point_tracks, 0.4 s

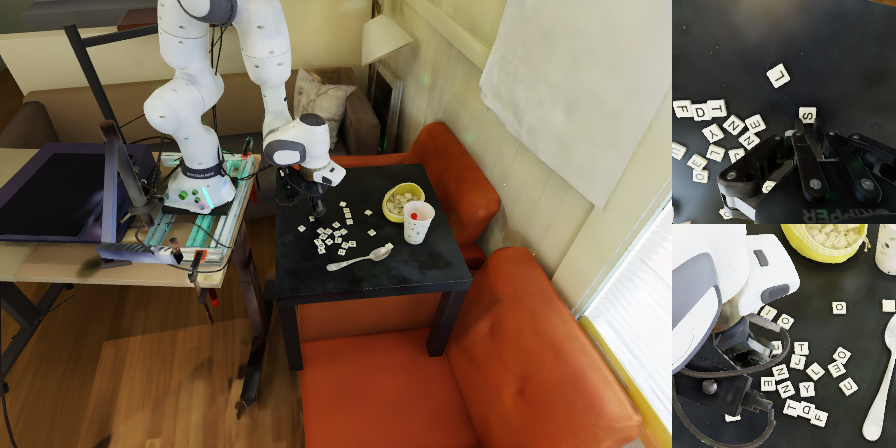R -63 -28 1269, -1 71 70, -30 -67 68, 17. Camera 888, 0 -71 -70
0: (315.4, 186.1, 1.184)
1: (318.0, 219.1, 1.256)
2: (315.0, 211.5, 1.281)

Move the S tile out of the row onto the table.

0: (315.2, 186.5, 1.183)
1: (319.0, 220.9, 1.250)
2: (314.5, 210.4, 1.285)
